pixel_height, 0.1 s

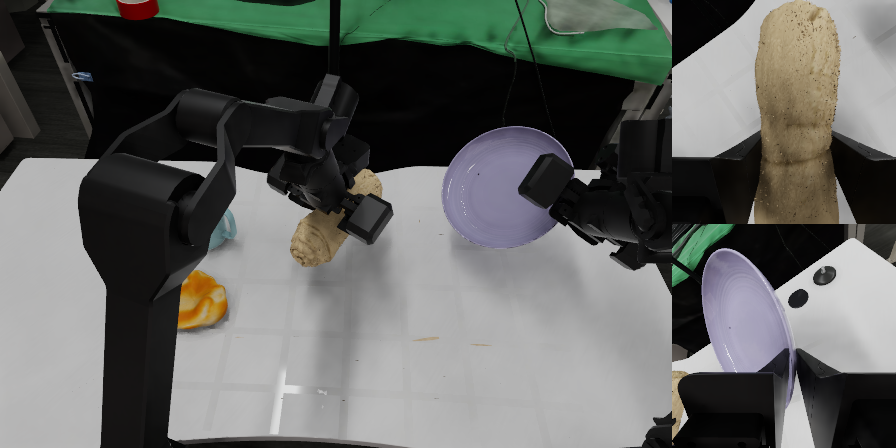R 319 506 494, -6 68 73, 83 44 -34, 5. L 2 558 531, 19 93 32, 80 4 -60, 45. Camera 668, 0 73 68, 100 0 0

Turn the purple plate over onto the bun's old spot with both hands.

R591195187507488475495 L364226069488507503493
